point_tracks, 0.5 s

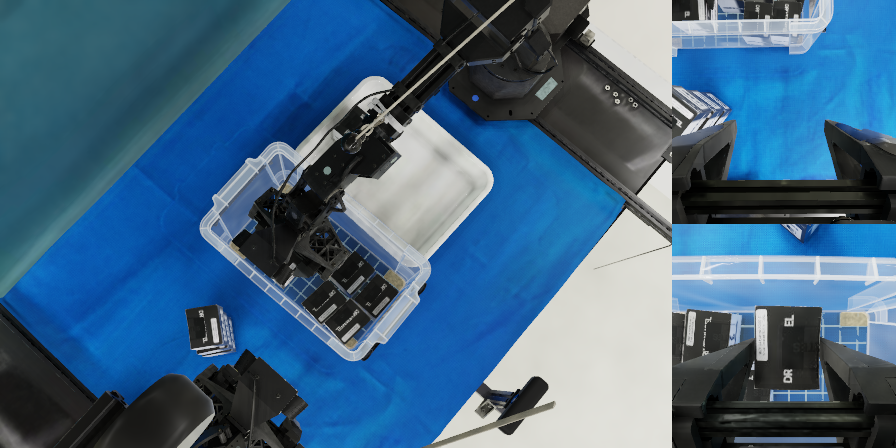R -78 54 1115, -30 53 79, -76 -64 13, 47. L -88 220 936, 33 -19 93, 75 65 -13, 69. Camera 1230, 0 -20 -98
0: (306.3, 217.5, 1.020)
1: (301.3, 273.6, 1.111)
2: (268.6, 245.4, 1.120)
10: (223.7, 438.6, 0.825)
11: (293.6, 419.3, 0.930)
12: (242.1, 372.1, 0.942)

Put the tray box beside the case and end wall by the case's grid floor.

0: (306.8, 219.2, 1.028)
1: (300.6, 274.2, 1.119)
2: (270.3, 248.5, 1.127)
10: (223.7, 438.6, 0.825)
11: (293.7, 419.5, 0.930)
12: (242.0, 372.0, 0.942)
